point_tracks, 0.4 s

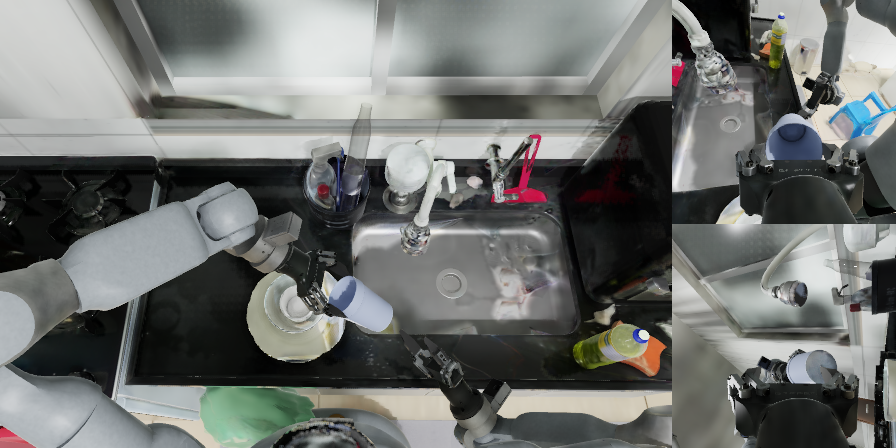R 149 214 909, -60 -78 -19, -37 5 93, 86. L 23 139 901, 68 50 54, -15 81 -56, 78. Camera 1132, -1 -42 -91
0: (448.4, 380.0, 0.932)
1: (428.9, 340.2, 0.860)
2: (400.1, 331.1, 0.958)
10: (303.1, 268.7, 0.837)
11: (344.5, 320.9, 0.874)
12: (351.7, 274.7, 0.929)

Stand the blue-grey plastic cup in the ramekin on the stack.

0: (453.0, 385.4, 0.929)
1: (433.5, 345.5, 0.857)
2: (404.5, 336.1, 0.956)
10: (295.4, 263.7, 0.838)
11: (320.8, 305.1, 0.915)
12: (326.6, 278.2, 0.943)
